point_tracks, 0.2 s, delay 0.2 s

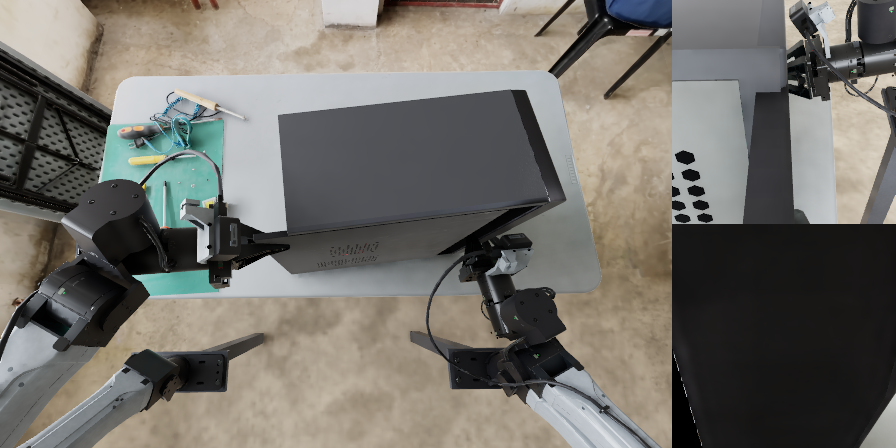R 280 17 602, -11 -88 46, 99 -11 3, 26. L -79 28 425, 96 -4 27, 12 95 -29, 6. Camera 711, 0 -26 -97
0: (498.4, 291.9, 0.546)
1: (465.5, 233.7, 0.601)
2: (488.2, 231.2, 0.603)
10: (185.4, 249.3, 0.392)
11: (280.0, 252.9, 0.421)
12: (278.7, 234.9, 0.428)

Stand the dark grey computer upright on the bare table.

0: (496.9, 293.8, 0.551)
1: (470.0, 236.7, 0.613)
2: (479.7, 235.7, 0.613)
10: (186.8, 255.0, 0.394)
11: (280.6, 255.8, 0.425)
12: (279.6, 242.0, 0.430)
